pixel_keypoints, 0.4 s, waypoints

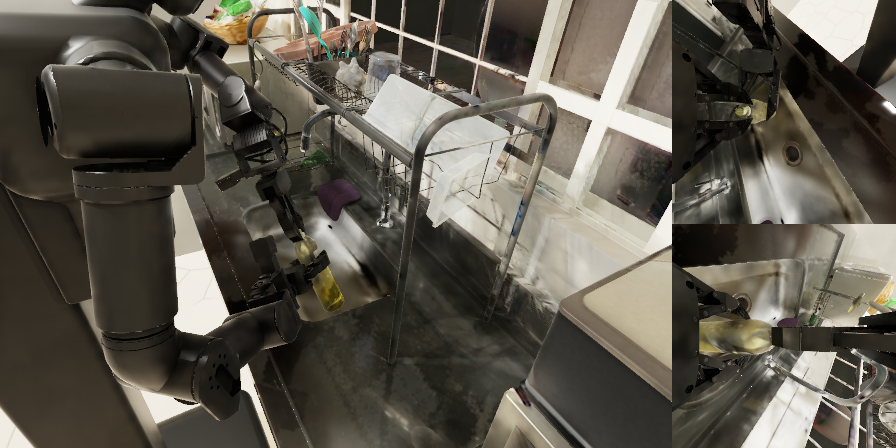R -56 88 1083, 34 -31 89, 87 -25 -42, 57. L -94 25 1045, 38 86 34, 18 -43 89, 25. Camera 768, 0 -80 -59

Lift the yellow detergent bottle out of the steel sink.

R459581500472553492484548508 L435439494459497502455512482
